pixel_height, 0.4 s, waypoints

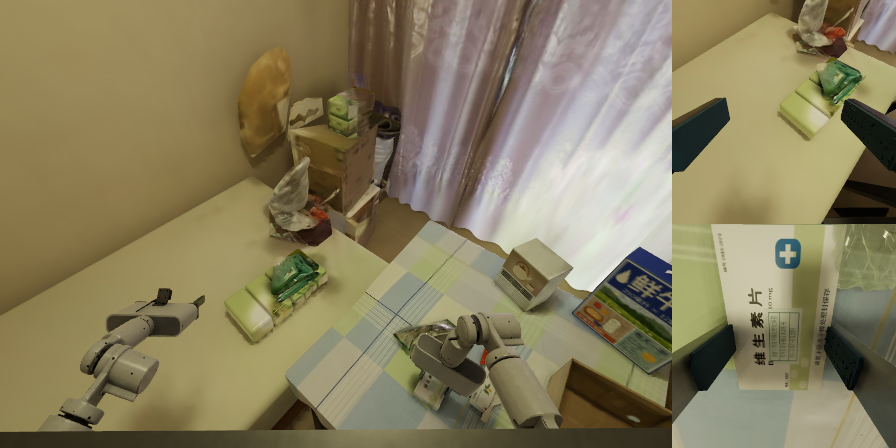R 261 925 305, 0 100 0, 80 0 -60, 64. L -422 761 471, -1 65 76, 100 4 -1, 94. Base. Camera 949, 0 71 71, 100 0 0

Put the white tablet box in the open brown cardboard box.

R431383027500500500497 L182300188500500500500 B500500500
